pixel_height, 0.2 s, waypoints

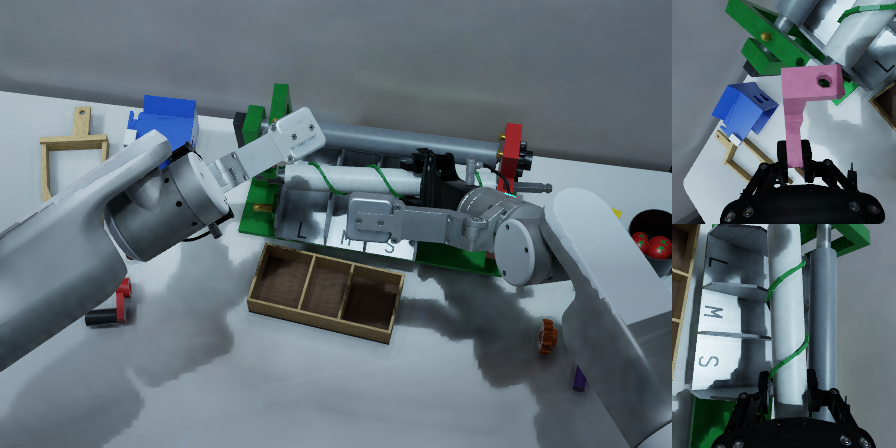R 85 920 567, -41 64 65, 2 -70 71, 33. L -136 894 557, 1 80 60, 51 52 -69, 12. Camera 1043, 0 87 49, 100 0 0

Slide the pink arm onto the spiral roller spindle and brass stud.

R413185123500500500467 L210187139502482484488
